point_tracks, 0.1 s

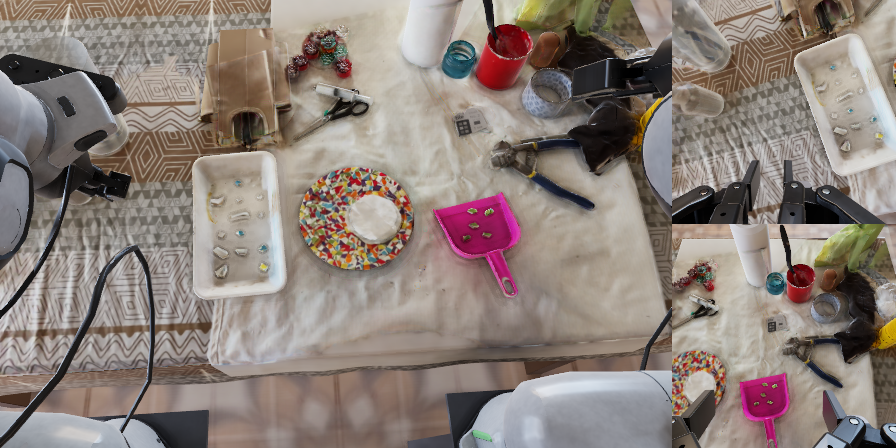R 309 -149 581, -7 -8 99, 100 -5 6, 88. L -305 -45 674, -4 16 99, 97 23 0, 24. Camera 863, 2 -41 -91
0: (695.2, 66.9, 0.462)
1: (567.2, 91.6, 0.578)
2: (661.2, 88.5, 0.585)
10: (53.2, 163.8, 0.556)
11: (115.7, 193.2, 0.674)
12: (82.7, 185.2, 0.674)

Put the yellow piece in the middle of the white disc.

10: (92.3, 173.7, 0.588)
11: (145.6, 205.3, 0.704)
12: (114.7, 195.4, 0.706)
